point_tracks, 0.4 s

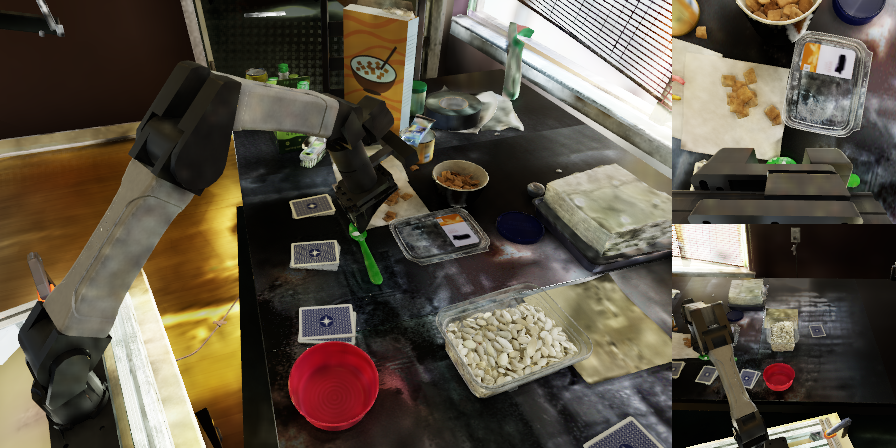R 43 2 823, 36 60 72, 44 57 -70, 20. Camera 564, -3 -76 -65
0: (335.7, 184.2, 0.737)
1: (353.1, 219.4, 0.837)
2: (362.9, 231.2, 0.809)

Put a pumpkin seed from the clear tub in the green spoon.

0: (329.3, 160.3, 0.699)
1: (352.3, 194.9, 0.802)
2: (362.6, 207.1, 0.775)
